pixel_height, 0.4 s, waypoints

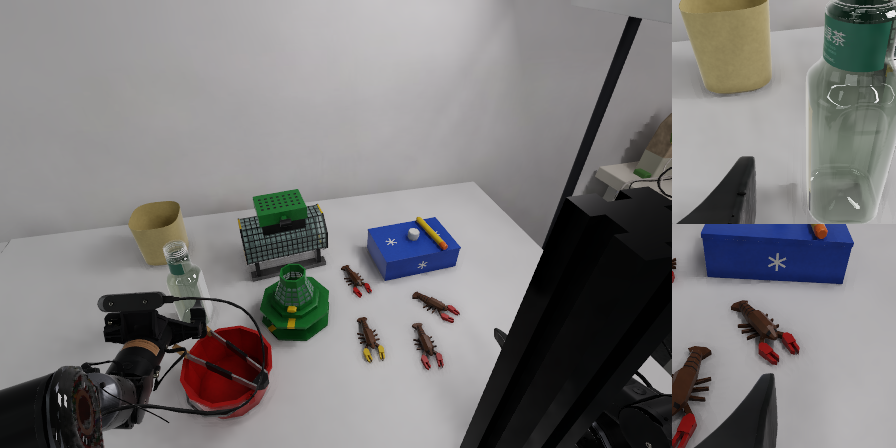R 326 522 401, -22 36 91, 96 -9 26, 100. L -298 513 437, -15 32 94, 99 8 13, 100. Camera 650, 0 60 80, 100 0 0

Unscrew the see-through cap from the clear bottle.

L177301124506508492500
